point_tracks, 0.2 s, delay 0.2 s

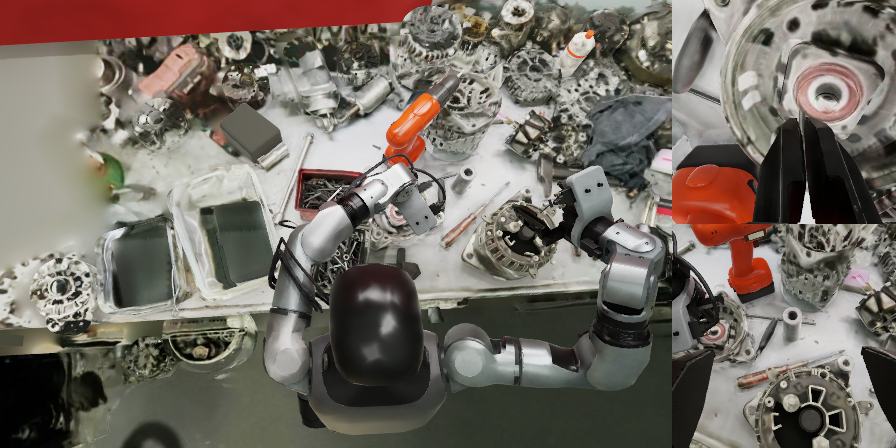R 328 -42 717, -35 -49 80, 91 -40 16, 82. L 143 -47 957, 20 18 96, -82 57 7, 3. Camera 958, 0 -30 -95
0: (603.1, 236.4, 0.622)
1: (514.3, 210.2, 0.709)
2: (567.4, 185.6, 0.725)
10: (399.8, 187.7, 0.841)
11: (398.7, 205.1, 0.957)
12: (407.8, 198.9, 0.956)

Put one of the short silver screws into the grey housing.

0: (603.1, 236.4, 0.622)
1: (514.2, 210.2, 0.709)
2: (567.3, 185.6, 0.725)
10: (399.3, 188.8, 0.860)
11: (398.0, 204.3, 0.977)
12: (405.6, 199.1, 0.976)
